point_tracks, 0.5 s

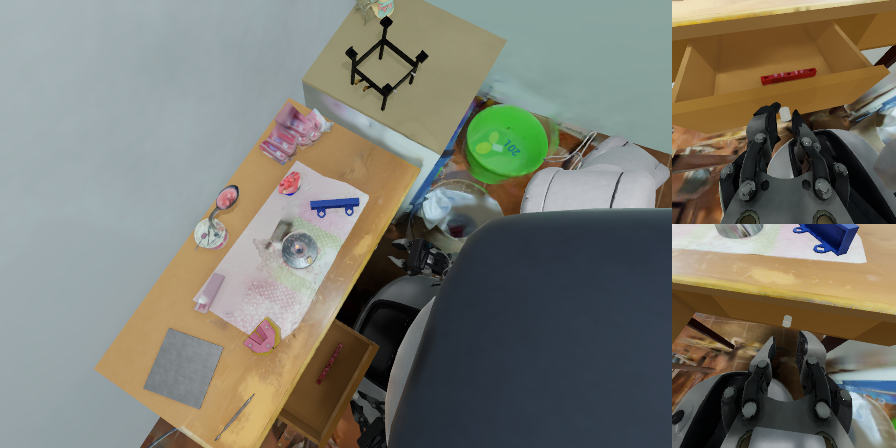R 149 72 926, -87 -21 44, 33 -92 22, 29. L 54 423 856, -68 -52 52, 68 -71 18, 15. Camera 972, 0 -24 -97
0: (438.6, 263.1, 0.873)
1: (390.0, 260.0, 0.921)
2: (395.5, 242.7, 0.932)
10: (396.0, 440.2, 0.794)
11: (363.0, 392.9, 0.860)
12: (353.4, 404.3, 0.853)

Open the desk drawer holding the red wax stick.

0: (438.6, 263.2, 0.873)
1: (389.9, 260.3, 0.921)
2: (395.6, 242.6, 0.932)
10: (402.4, 444.7, 0.792)
11: (366.9, 399.3, 0.856)
12: (361.3, 405.8, 0.853)
